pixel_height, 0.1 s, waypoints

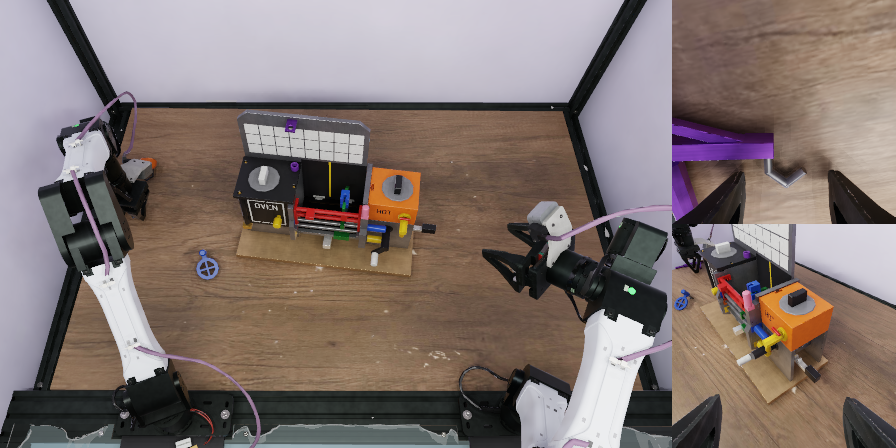R 269 712 393, -65 38 66, 71 -1 71, 61. L -444 964 600, 2 100 -4, 98 -3 -19, 42. Camera 979, 1 86 51, 100 -1 0

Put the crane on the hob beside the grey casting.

R503242267500500499501 L132211019507504502499
